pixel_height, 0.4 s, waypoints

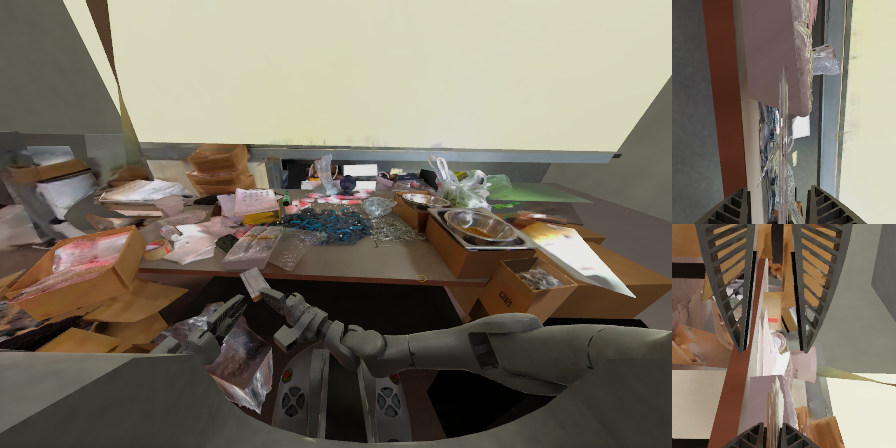R -243 522 431, -86 0 51, 0 -100 0, 6. L -305 523 391, 32 0 95, 0 -100 0, 31. Base. Camera 564, 0 51 86, 100 0 0

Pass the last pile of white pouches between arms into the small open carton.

R263293041500499500496 L241303040500501500502 B500500500
